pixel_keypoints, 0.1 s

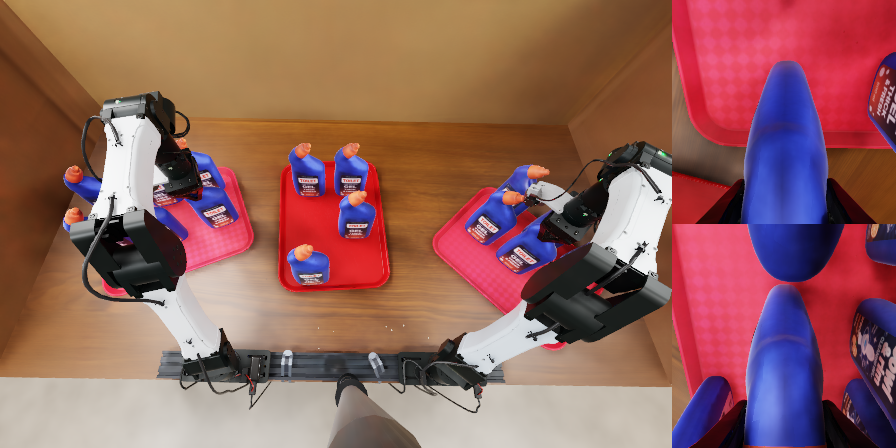R 477 19 684, -1 42 91, 73 -62 30, 35. L -338 -80 728, -1 42 91, -40 -83 39, 37. Camera 811, 1 -42 -91

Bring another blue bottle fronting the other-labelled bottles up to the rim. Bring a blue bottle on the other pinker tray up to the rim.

R755472474711514487716505472 L332400472357441468359451488
